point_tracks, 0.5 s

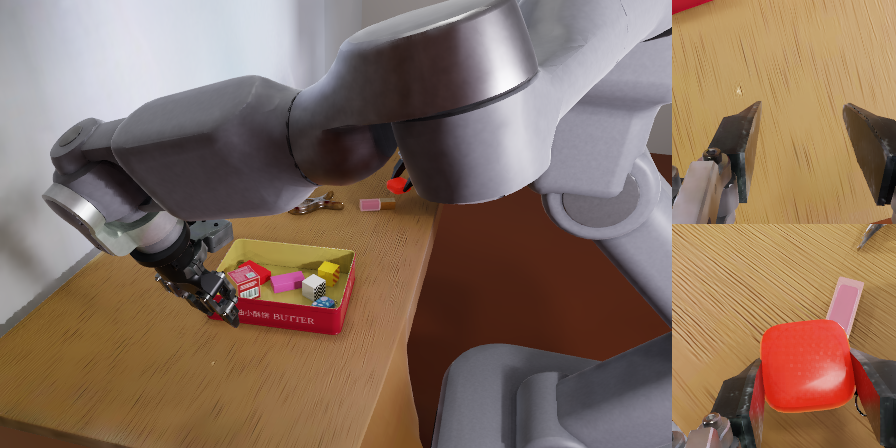R 144 -91 1281, -54 83 11, -52 -44 73, 46. L -156 126 775, 22 59 78, 86 27 -44, 45. Camera 643, 0 -86 -51
0: (429.8, 138.4, 1.267)
1: (409.1, 189.5, 1.257)
2: (391.2, 178.1, 1.305)
10: (184.3, 269.7, 0.682)
11: (240.0, 324.6, 0.761)
12: (203.6, 308.4, 0.790)

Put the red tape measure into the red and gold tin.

0: (394.8, 155.0, 1.142)
1: (369.8, 210.5, 1.133)
2: (354.7, 200.0, 1.171)
10: (184.4, 269.8, 0.682)
11: (240.0, 324.7, 0.761)
12: (203.7, 308.6, 0.790)
